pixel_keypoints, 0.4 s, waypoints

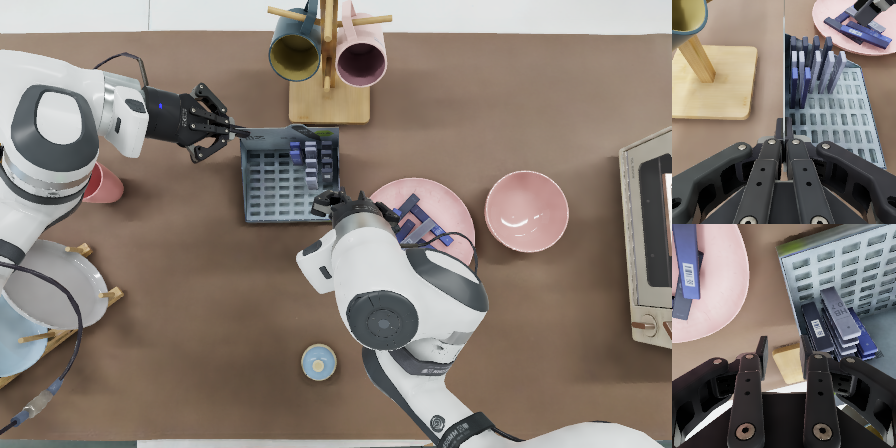R 26 -47 745, -5 -41 91, -96 -22 -15, 31. L -161 -156 748, 77 6 63, 2 99 -12, 3. Camera 854, 0 -12 -99

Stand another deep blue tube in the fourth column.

R572463526567481531544463539 L334341504405373505405358505
